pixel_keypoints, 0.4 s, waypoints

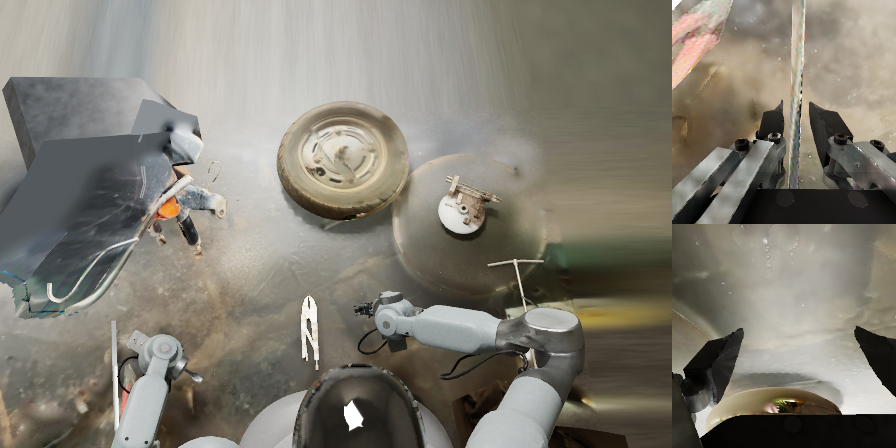R 114 228 1517, -9 2 100, -97 22 -9, 85. L -461 382 1459, -21 29 93, 50 -79 36, 20. Camera 1612, 0 -37 -93

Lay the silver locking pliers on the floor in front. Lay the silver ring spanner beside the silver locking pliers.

R603616501612597499578622504 L382673517388671514383679520
